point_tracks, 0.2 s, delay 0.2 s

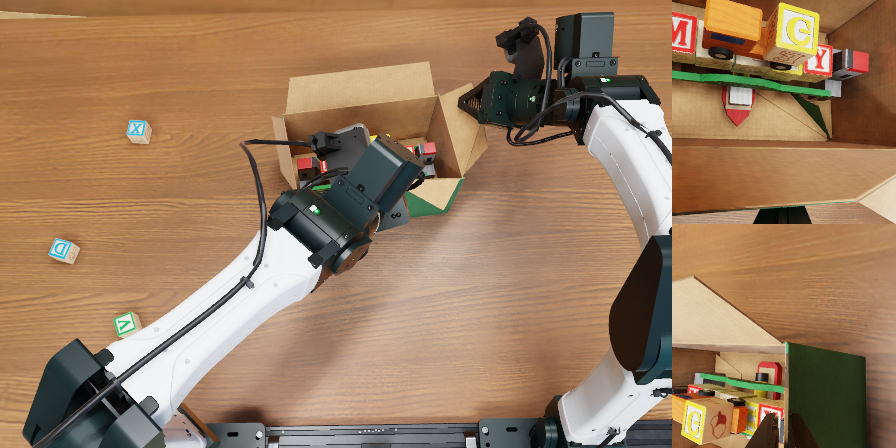R 189 -173 807, -58 -17 79, 80 3 60, 3. L 52 -39 753, 24 -24 94, 92 -27 -30, 0. Camera 882, -1 -33 -94
0: (541.1, 102.6, 0.712)
1: (462.5, 101.7, 0.800)
2: (473.1, 104.1, 0.814)
10: (357.3, 214.8, 0.640)
11: (382.4, 192.5, 0.750)
12: (368.3, 196.7, 0.756)

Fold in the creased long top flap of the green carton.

0: (541.5, 103.5, 0.711)
1: (464.1, 103.1, 0.801)
2: (473.5, 105.3, 0.813)
10: (344.7, 173.7, 0.669)
11: (370.6, 157.7, 0.779)
12: (357.1, 161.9, 0.785)
